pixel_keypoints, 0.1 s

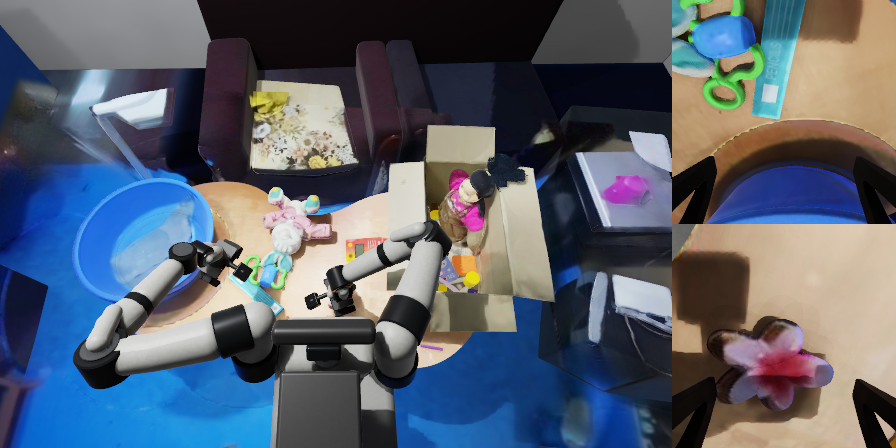R 12 256 1246, 3 47 88, -33 -83 45, 86. L -336 139 1136, 2 45 89, -48 79 -39, 89. Camera 1271, -1 -46 -89

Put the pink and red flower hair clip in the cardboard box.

R502600514508639512496593514 L379545500381590500402546500
